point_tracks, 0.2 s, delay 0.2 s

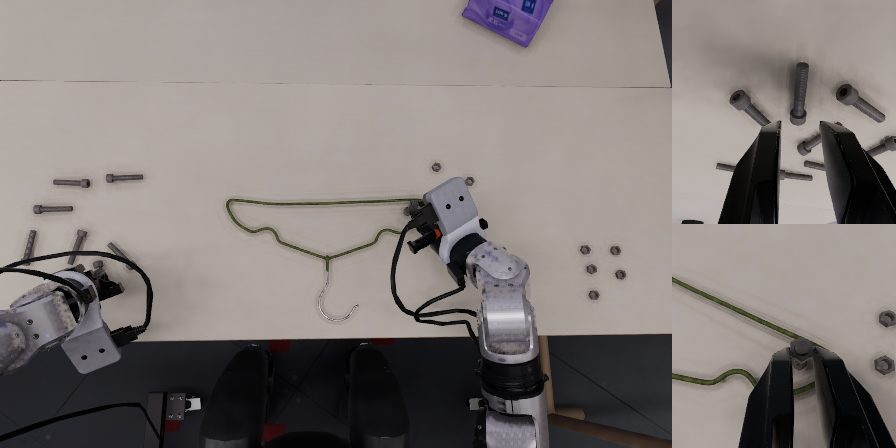R 115 -21 701, -43 -49 76, 86 -47 18, 12. L -321 75 664, -19 -9 98, -92 35 -15, 22. Camera 719, 5 -25 -97
0: (472.9, 255.0, 0.610)
1: (408.8, 214.7, 0.698)
2: (427.9, 203.9, 0.704)
10: (62.1, 302.5, 0.546)
11: (77.7, 286.6, 0.660)
12: (109.2, 274.9, 0.667)

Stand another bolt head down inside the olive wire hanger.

0: (472.9, 254.9, 0.609)
1: (404.7, 216.3, 0.696)
2: (431.6, 201.1, 0.704)
10: (72.4, 311.5, 0.569)
11: (86.4, 294.3, 0.684)
12: (116.7, 283.2, 0.690)
